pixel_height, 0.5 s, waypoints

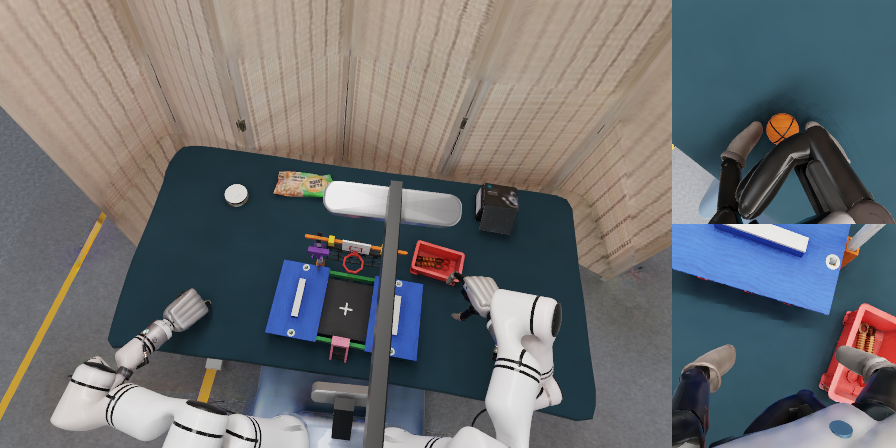R 328 1043 329, -39 91 13, -7 -17 98, 77, tips 13 80 138, 5 147 152, -8 77 94, -25 82 78, -43 75 77. L -394 1186 332, -5 100 7, 77 -1 64, 43, tips 22 91 124, 44 127 144, 34 76 79, 51 74 70, 61 80 51. Camera 1205, 2 89 46, 100 -2 0

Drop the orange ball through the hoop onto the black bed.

R453299163500500500503i500500500 L193311019500501501491t499501498i500498500
